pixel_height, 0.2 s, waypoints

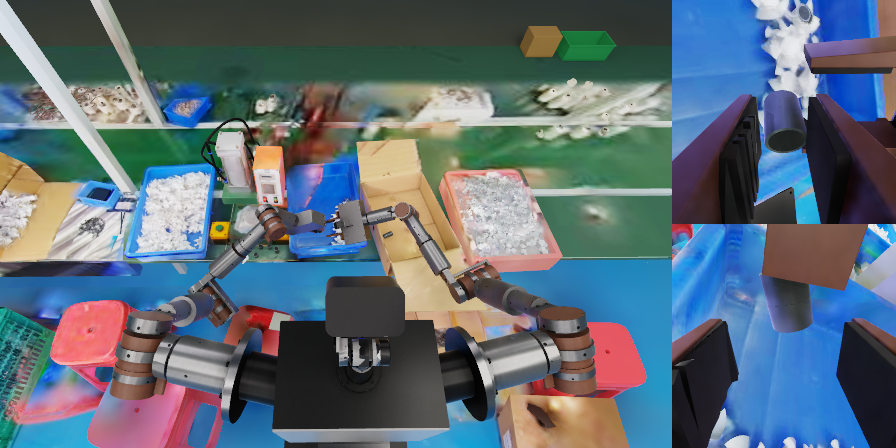R -18 1142 730, -85 51 8, -19 -45 87, 43. L -59 1122 720, 51 80 32, 85 -52 -7, 19. Camera 1273, 0 84 55, 100 -1 0

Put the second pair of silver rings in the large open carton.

R326229128500499499496 L318228151500500500493
